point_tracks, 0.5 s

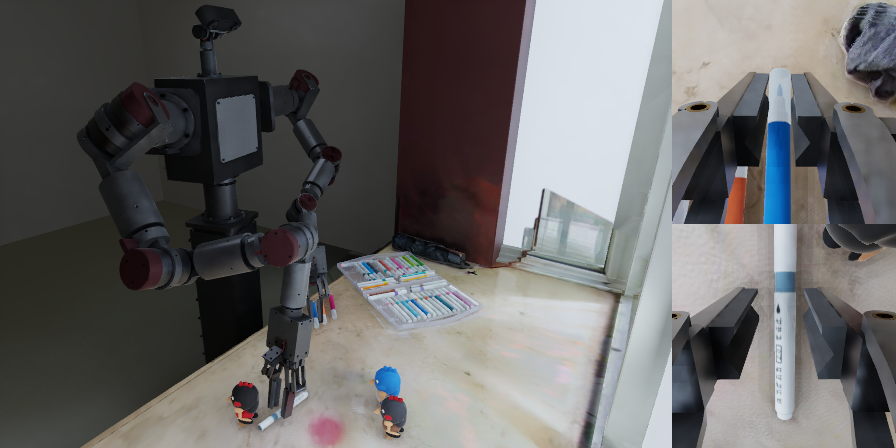R -113 367 914, -13 97 19, -75 -22 62, 27. L -55 253 1223, 10 91 -41, -99 5 -13, 13. Camera 687, 0 -94 -34
0: (286.9, 350.9, 0.891)
1: (288.0, 410.9, 0.899)
2: (272.5, 400.0, 0.928)
10: (312.4, 275.2, 1.272)
11: (309.8, 317.8, 1.220)
12: (321.8, 316.9, 1.225)

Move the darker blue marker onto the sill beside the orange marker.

0: (286.6, 353.6, 0.892)
1: (287.9, 413.8, 0.900)
2: (272.0, 402.4, 0.930)
10: (312.6, 276.2, 1.272)
11: (312.1, 318.7, 1.221)
12: (319.5, 318.2, 1.224)
